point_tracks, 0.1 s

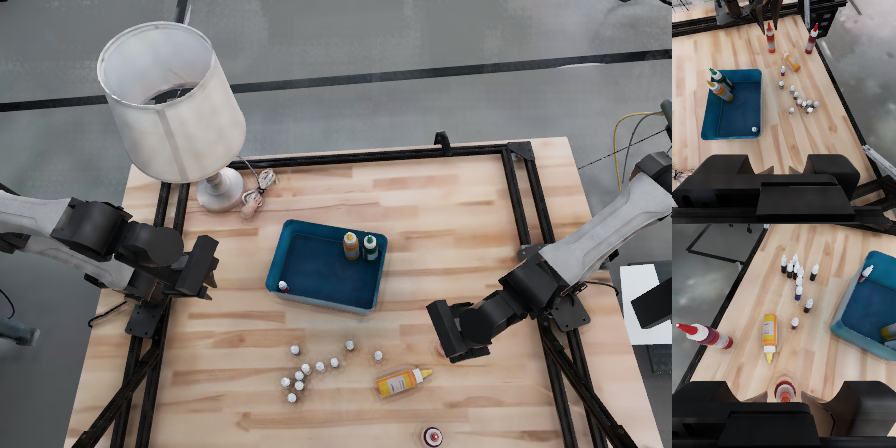R 235 233 878, -49 53 69, -29 -85 44, 51. L -243 128 834, 62 49 62, -27 87 -42, 22. Camera 1001, -9 -45 -89
0: (498.4, 317.4, 0.795)
1: (460.8, 357.6, 0.862)
2: (446.4, 323.4, 0.894)
10: (153.0, 264.2, 0.760)
11: (204.0, 301.7, 0.825)
12: (212.6, 281.0, 0.843)

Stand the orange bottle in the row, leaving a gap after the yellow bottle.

0: (497.0, 315.8, 0.796)
1: (459.8, 356.6, 0.862)
2: (445.1, 322.9, 0.893)
